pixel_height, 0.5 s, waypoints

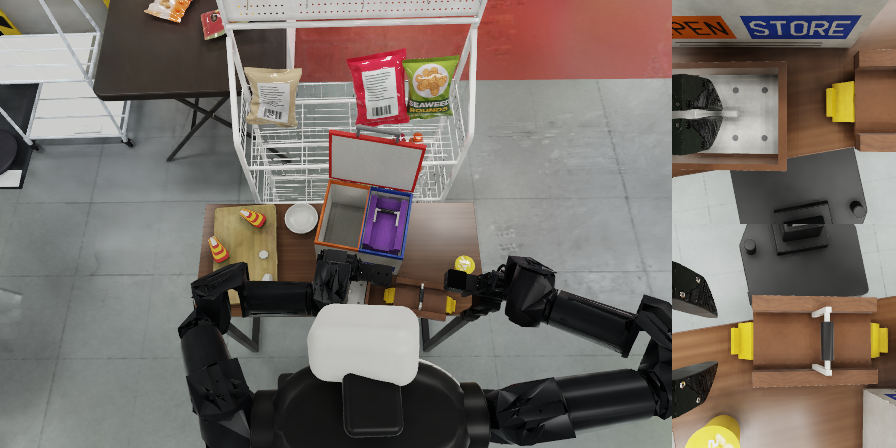R 335 1282 282, -17 99 3, 16 0 99, 47. L 5 1289 328, 5 100 -1, -18 0 -98, 7. Camera 1347, -1 93 38, 100 1 0

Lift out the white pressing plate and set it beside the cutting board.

R463305065500500500501 L324270250500551500493
